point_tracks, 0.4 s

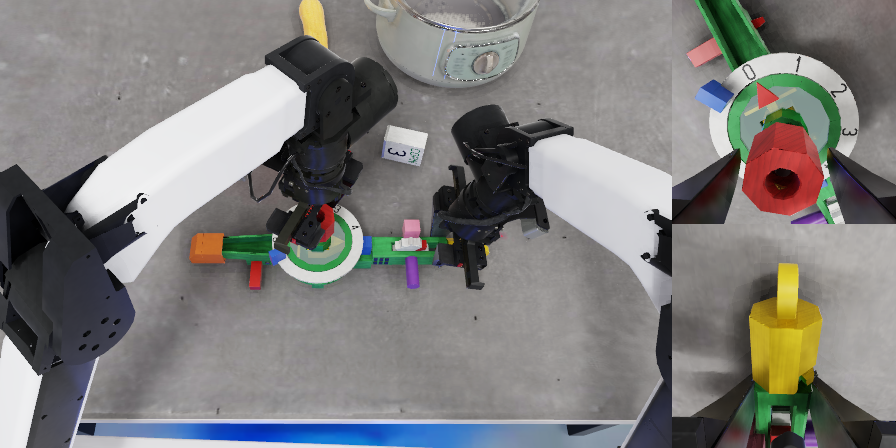R 135 35 753, -28 46 85, 0 88 -47, 30. L -22 -3 679, -2 48 88, 46 -78 43, 54. Camera 706, 2 -46 -89
0: (480.7, 207.0, 0.651)
1: (434.9, 233.4, 0.765)
2: (438.2, 266.9, 0.741)
10: (317.2, 165.4, 0.574)
11: (331.9, 198.6, 0.695)
12: (303.2, 246.0, 0.663)

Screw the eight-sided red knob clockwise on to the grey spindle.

0: (480.8, 207.0, 0.651)
1: (436.0, 243.3, 0.758)
2: (437.3, 256.7, 0.748)
10: (315.8, 162.7, 0.569)
11: (315.6, 193.7, 0.692)
12: (320.3, 245.3, 0.659)
